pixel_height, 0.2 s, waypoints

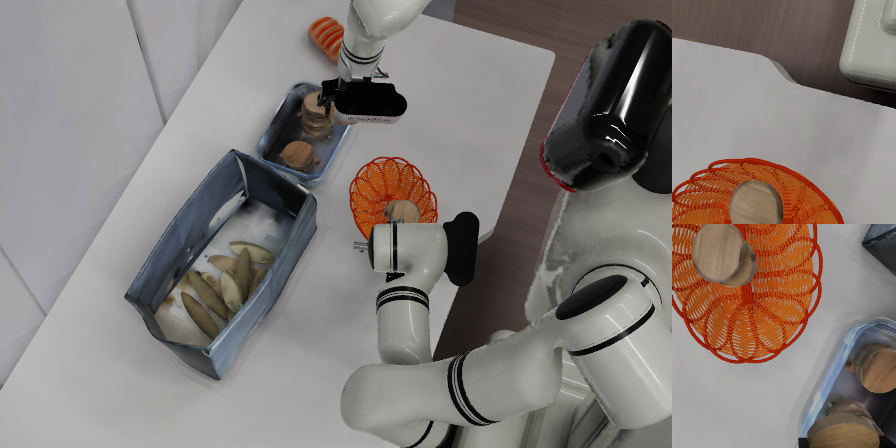R 12 1099 879, -10 97 24, -100 -10 -2, 52. L 89 1188 661, 5 88 47, -10 47 -88, 6. Camera 1227, 0 86 52, 100 0 0

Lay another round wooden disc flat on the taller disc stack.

R325085137509463494493 L397254039500500500494
